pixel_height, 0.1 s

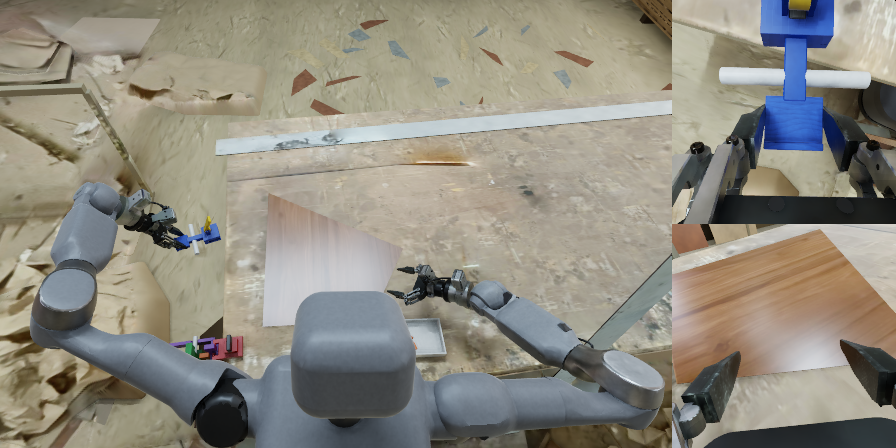R 213 1080 535, -80 45 40, 44 -1 90, 87. L -464 1010 631, 42 89 17, 39 0 -92, 46. Camera 1141, 2 82 57, 100 -2 0

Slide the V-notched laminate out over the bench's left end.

R393282052500500500499 L184241131500500500454
